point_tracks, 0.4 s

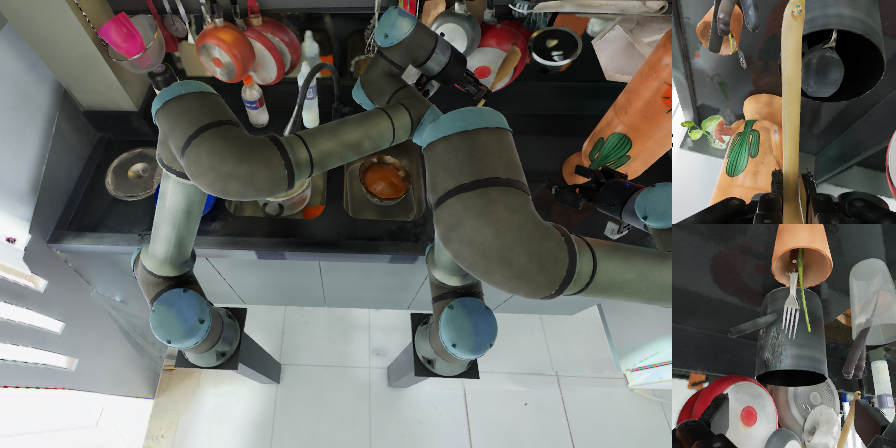R 539 -115 859, -36 -45 82, -90 39 -19, 87. L 359 -322 871, 81 21 54, -20 -78 60, 15. Camera 972, -2 -47 -88
0: (610.7, 195.2, 0.761)
1: (578.5, 167.9, 0.869)
2: (543.4, 184.2, 0.849)
10: (452.4, 69.8, 0.806)
11: (480.7, 87.6, 0.882)
12: (487.1, 95.5, 0.861)

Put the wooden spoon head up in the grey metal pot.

0: (610.7, 195.2, 0.761)
1: (578.6, 167.8, 0.869)
2: (543.3, 184.2, 0.849)
10: (490.6, 59.6, 0.824)
11: (517.9, 78.4, 0.893)
12: (521.4, 83.3, 0.882)
